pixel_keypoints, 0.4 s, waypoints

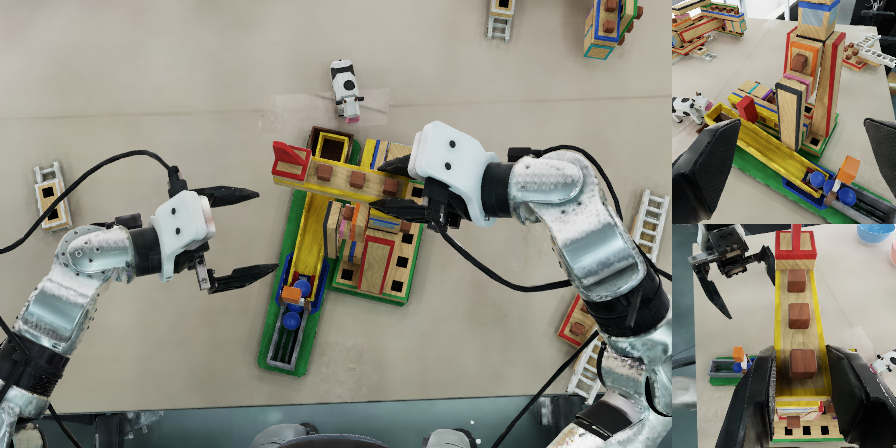R 46 -33 703, -84 -5 53, 24 -92 30, 31. L -80 9 769, 91 -16 37, 28 91 -29, 78. Camera 928, 0 -31 -95

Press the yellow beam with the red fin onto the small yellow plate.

R669455507546464512551437499 L309543500437580499412447501
